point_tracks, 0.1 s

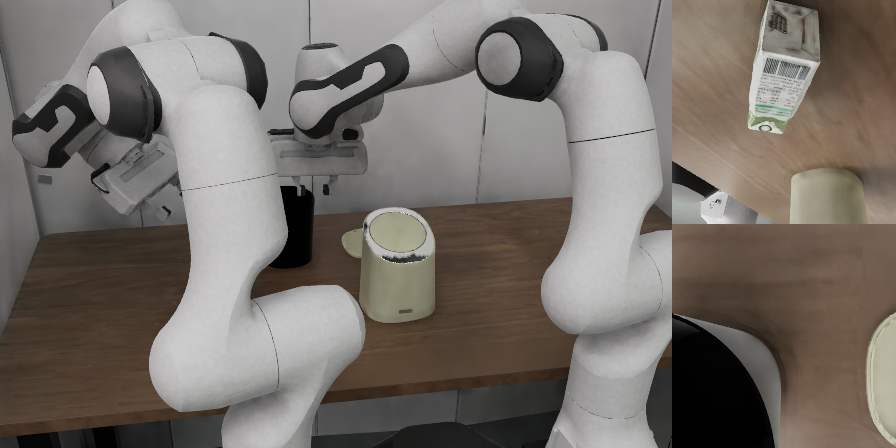R -42 -68 1484, -5 89 45, 98 -4 18, 38. L -283 -38 1326, 77 64 7, 26 -42 87, 78. Camera 782, 0 -88 -47
0: (316.6, 131.9, 1.429)
1: (299.9, 190.1, 1.478)
2: (328.8, 189.1, 1.489)
10: (121.3, 158.4, 1.317)
11: (187.0, 191.9, 1.368)
12: (162.0, 213.6, 1.283)

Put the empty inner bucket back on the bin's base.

0: (315.5, 138.9, 1.436)
1: (299.1, 196.2, 1.487)
2: (328.0, 195.1, 1.497)
10: (120.9, 154.2, 1.311)
11: (186.1, 187.7, 1.368)
12: (163.9, 209.3, 1.282)
